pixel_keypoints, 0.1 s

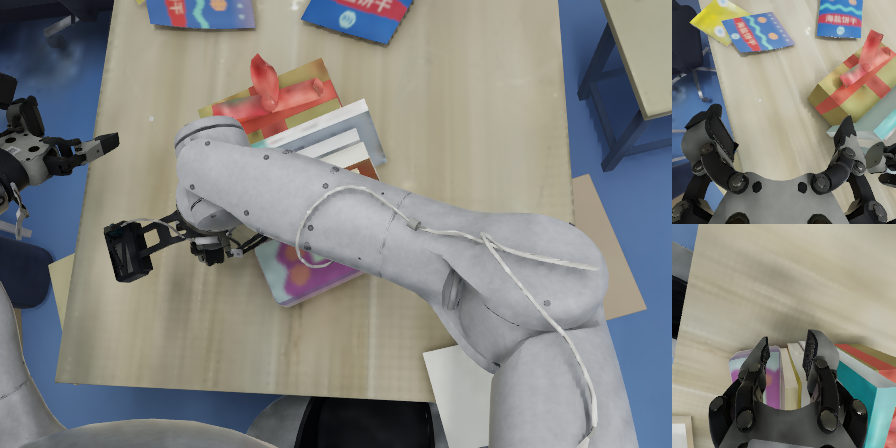R -191 24 783, -31 31 90, -34 -92 20, 42. L -346 -137 751, 43 -61 67, 90 31 -30, 121. Camera 842, -21 -24 -95

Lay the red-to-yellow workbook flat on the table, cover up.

R389472497384543498372488497
